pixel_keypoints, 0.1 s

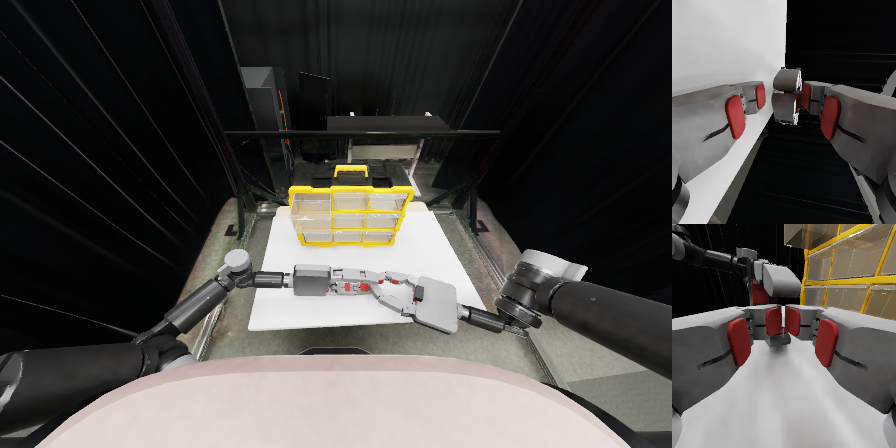R 117 199 645, -93 -24 27, 36 -70 62, 9. L 123 203 642, 99 8 13, 15 -66 -74, 60. Base. Camera 673, 0 -66 -75

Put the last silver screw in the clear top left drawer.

R570604500533594495535579505 L502587500540580494532597506 B500500500
